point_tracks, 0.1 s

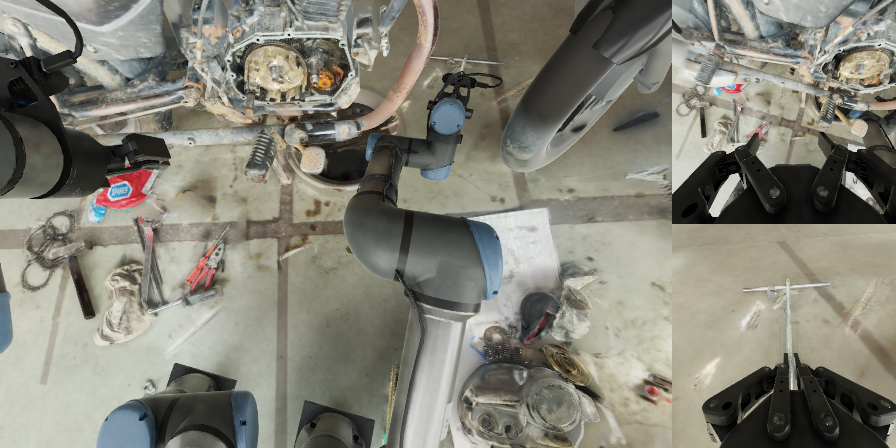R 355 -361 1007, 32 -38 87, 93 30 -21, 10. L -291 -79 474, -1 -10 99, 94 -34 -2, 88. Camera 918, -10 -29 -95
0: (449.3, 111.0, 0.903)
1: (445.3, 106.8, 1.010)
2: (454.8, 108.9, 1.004)
10: (71.3, 163.7, 0.355)
11: (171.1, 157.8, 0.473)
12: (103.1, 182.9, 0.475)

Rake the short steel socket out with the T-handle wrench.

0: (450.3, 127.0, 0.883)
1: (447.0, 121.1, 0.989)
2: (453.6, 122.6, 0.985)
10: (71.2, 163.7, 0.355)
11: (171.1, 157.8, 0.473)
12: (103.1, 183.0, 0.475)
